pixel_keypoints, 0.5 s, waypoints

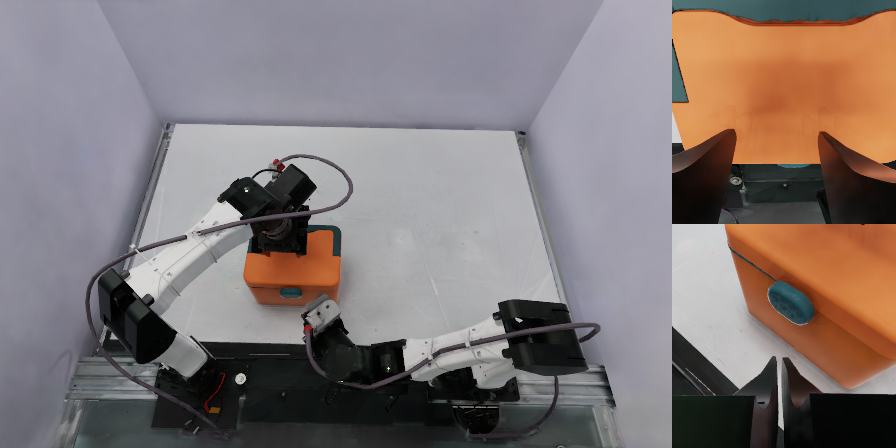R -62 192 853, -61 -55 57, 78 -55 30, 0. L -114 54 880, 2 17 98, 100 3 -3, 60. Camera 978, 0 -51 -86

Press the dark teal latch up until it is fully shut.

R511708498464660492485633507 L420530467452533474412530472
